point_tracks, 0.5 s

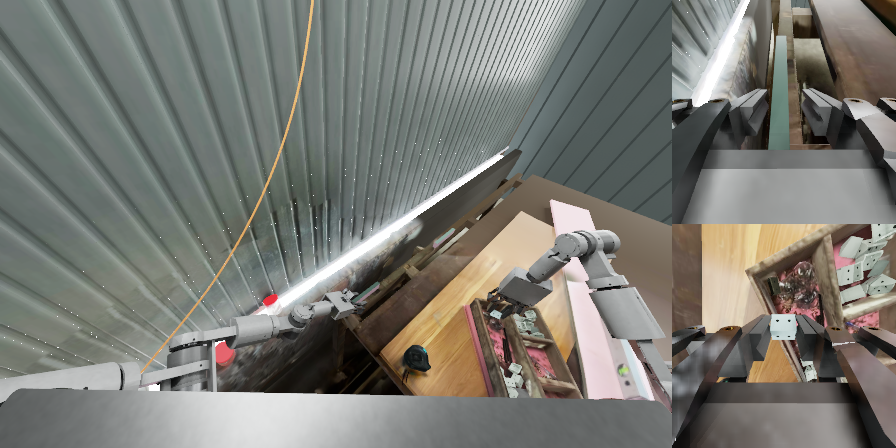R 551 298 782, -1 72 69, 85 38 -37, 27. L 99 321 971, 60 14 79, 63 53 -57, 40. Base. Camera 907, 1 -72 -69
0: (516.9, 293.2, 0.699)
1: (489.6, 307.6, 0.791)
2: (504.7, 314.6, 0.773)
10: (343.2, 303.4, 0.876)
11: (364.3, 304.7, 0.954)
12: (354.7, 294.6, 0.988)
base: (0.000, 0.000, 0.000)

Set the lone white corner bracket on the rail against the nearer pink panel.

0: (515.5, 291.3, 0.698)
1: (490.1, 306.6, 0.788)
2: (501.7, 312.1, 0.775)
10: (342.7, 303.2, 0.878)
11: (363.7, 304.5, 0.956)
12: (354.1, 294.4, 0.990)
base: (0.000, 0.000, 0.001)
